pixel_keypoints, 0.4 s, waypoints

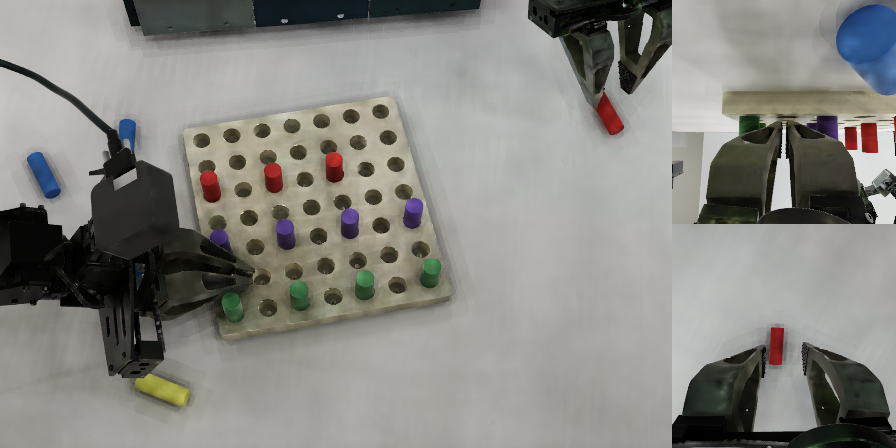R 226 -114 777, 9 73 68, -91 33 -23, 30. L -77 41 724, 82 9 57, -19 -89 41, 2. Camera 702, 0 -42 -91

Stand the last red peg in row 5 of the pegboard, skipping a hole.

R773130547795298535738326540 L250572506395566510400613507
